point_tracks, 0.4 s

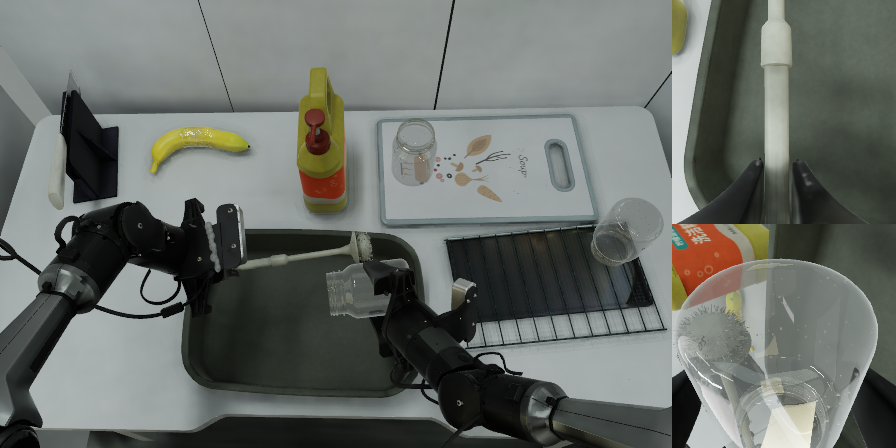R 54 95 772, -44 -40 81, 10 87 48, 76. L -150 61 791, 38 24 89, 14 94 -31, 15. Camera 869, -5 -46 -89
0: (424.5, 343.1, 0.675)
1: (372.8, 264.2, 0.749)
2: (377.5, 320.9, 0.795)
10: (175.1, 250.7, 0.684)
11: (230.5, 279.4, 0.786)
12: (228.5, 255.7, 0.797)

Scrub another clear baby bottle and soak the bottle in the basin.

0: (424.5, 343.3, 0.675)
1: (373.3, 271.3, 0.754)
2: (377.0, 315.4, 0.790)
10: (225.7, 244.8, 0.688)
11: (272.2, 270.3, 0.793)
12: (271.1, 256.6, 0.799)
